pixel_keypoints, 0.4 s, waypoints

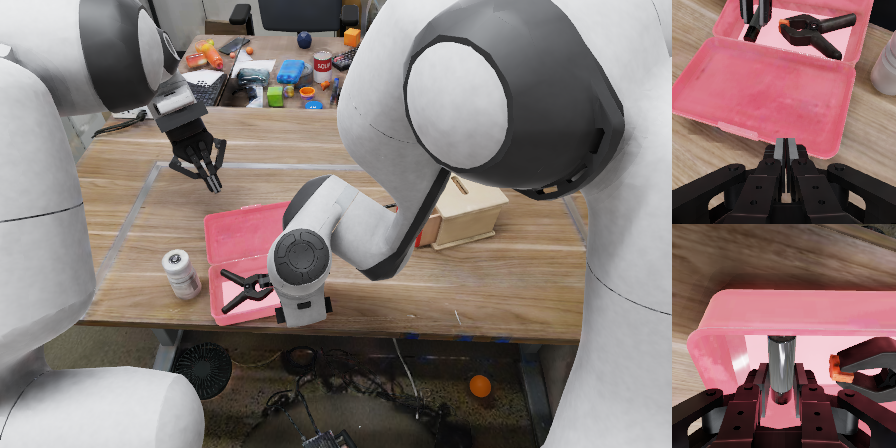R -85 106 849, -13 20 97, -97 18 -17, 17. L -254 -83 894, 37 87 32, -84 46 -28, 1. Camera 734, 0 -67 -74

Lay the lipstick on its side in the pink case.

R458575507463579505450583508 L385340527397424540404421537
